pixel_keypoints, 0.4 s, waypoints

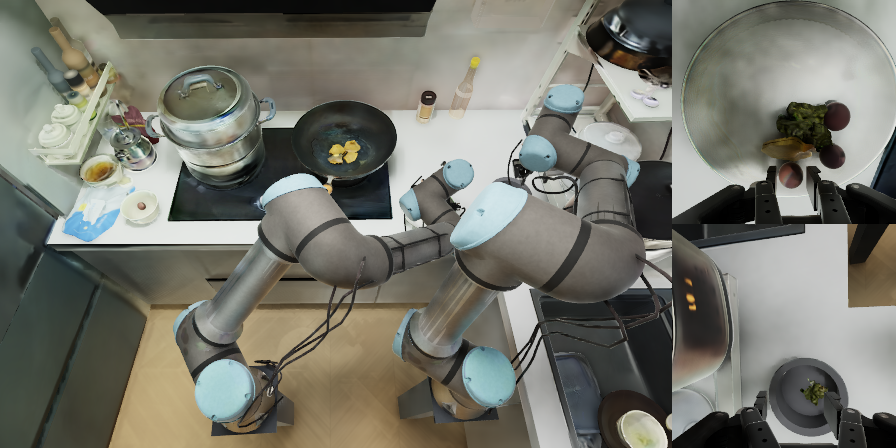R 572 -128 1080, 22 48 85, -97 9 21, 55. L 300 -105 1234, -2 7 100, -100 4 -3, 31. Camera 1067, 0 -50 -87

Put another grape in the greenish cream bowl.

R706395500712432499680437501 L599447515582454514595454514
